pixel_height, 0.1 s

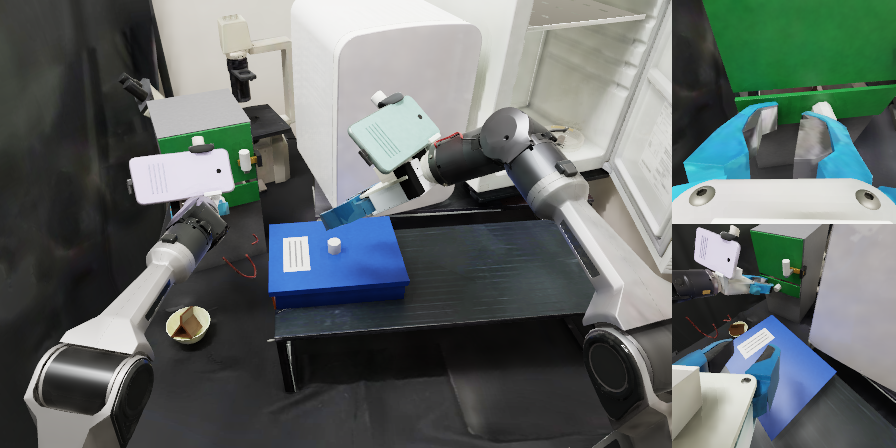R 7 444 610, -64 59 48, 61 1 79, 52. L -279 556 784, -24 43 87, 96 -2 27, 24. Camera 744, 0 61 79, 100 1 0

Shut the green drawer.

R342212300500500500501 L199205187500501502501
